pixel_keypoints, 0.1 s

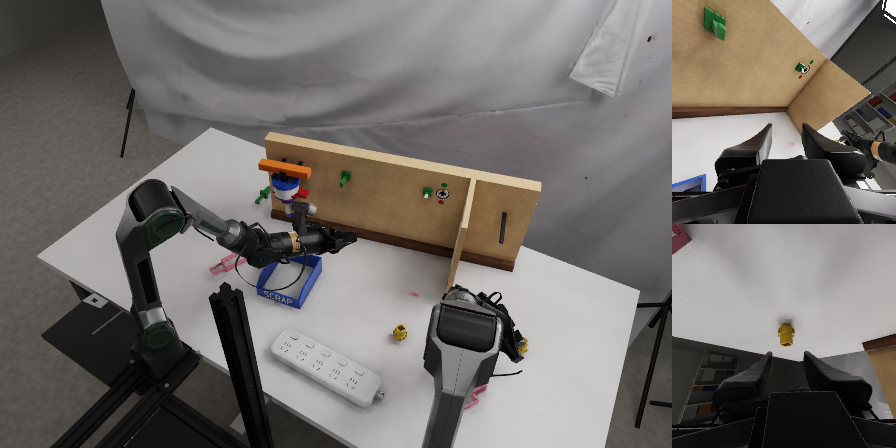R 380 237 1106, 68 38 62, -25 -68 69, 41. L 22 28 1183, 85 -10 51, 52 7 -85, 39. Camera 1018, 0 -71 -70

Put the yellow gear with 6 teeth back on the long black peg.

R648642500682680502670650498 L454516507506491506492502510
